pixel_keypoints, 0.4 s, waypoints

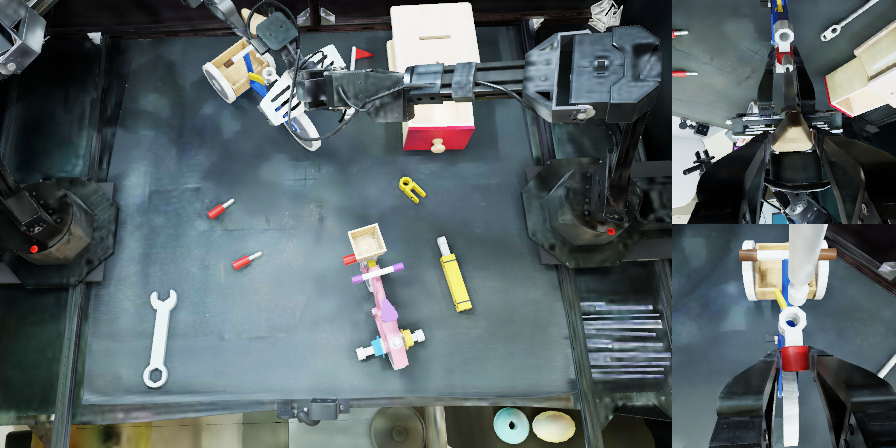R -92 -235 893, -46 -26 85, 73 -65 20, 21. L -113 -291 772, 37 58 73, 71 -68 19, 33. Camera 914, -1 -30 -95

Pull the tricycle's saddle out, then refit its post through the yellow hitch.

R489312467452312473461301468 L383115502430202498420214505
